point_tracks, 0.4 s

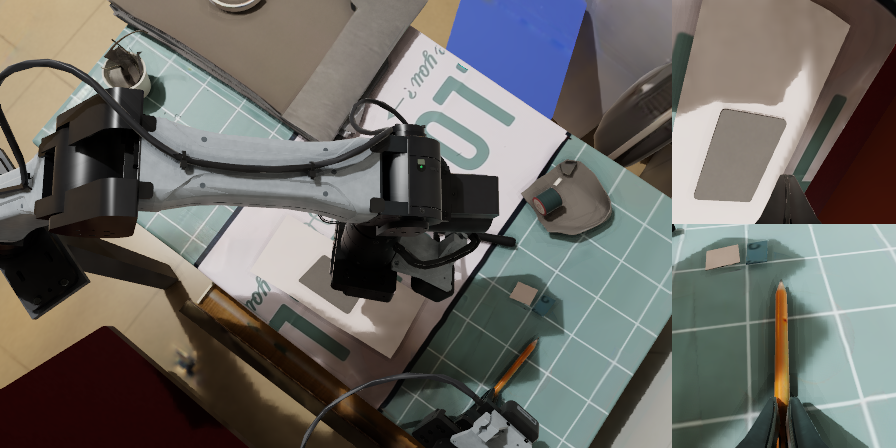R 183 209 787, 54 -54 64, 75 65 -9, 7. L 19 72 759, -16 56 81, -11 81 -58, 0. Camera 822, 0 -16 -99
0: (445.7, 480.0, 0.709)
1: (481.2, 392.9, 0.788)
2: (498.5, 407.9, 0.785)
10: (374.1, 228.7, 0.662)
11: (351.6, 294.1, 0.754)
12: (353.2, 279.0, 0.765)

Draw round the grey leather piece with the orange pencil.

0: (446.1, 481.7, 0.703)
1: (484.7, 397.1, 0.782)
2: (497.7, 408.8, 0.780)
10: (374.1, 228.5, 0.662)
11: (351.5, 293.4, 0.754)
12: (353.1, 278.3, 0.766)
